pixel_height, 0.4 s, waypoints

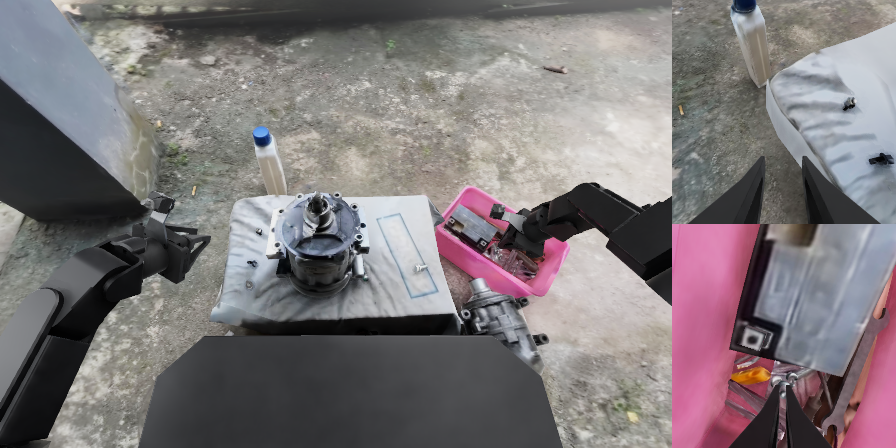R 421 670 324, -23 97 9, 43 1 90, 5. L -251 493 253, 35 65 67, 89 0 -46, 29. Base. Camera 771, 0 87 50, 100 -1 0

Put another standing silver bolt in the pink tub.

R503246093500501499495 L199237278500500500501 B500500500
